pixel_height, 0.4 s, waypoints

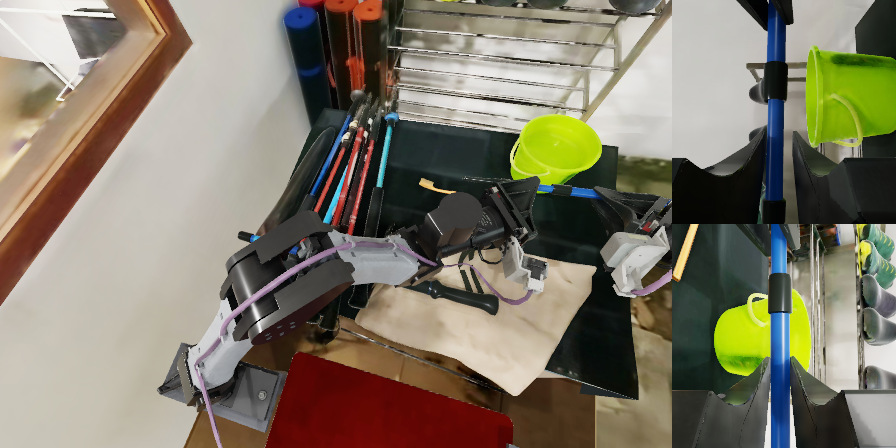R 363 491 261, -64 24 73, 12 -91 41, 14. L 271 495 289, 95 0 30, -1 100 2, 20. Camera 644, -12 89 44, 99 13 0

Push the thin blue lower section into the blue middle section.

R598198153500500500486 L530189145501499500550
